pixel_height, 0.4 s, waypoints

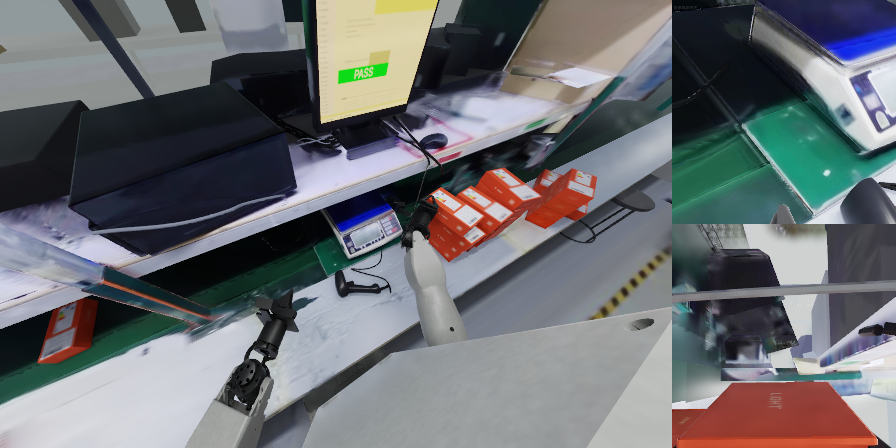R 370 554 515, 51 1 86, 1 -100 1, 51. L -135 572 165, 22 27 94, 97 -17 -17, 0. Base. Head -29 54. Camera 791, 0 81 59, 100 0 0

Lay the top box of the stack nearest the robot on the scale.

R423208241500484499489 L291293219500500500500 B500500500
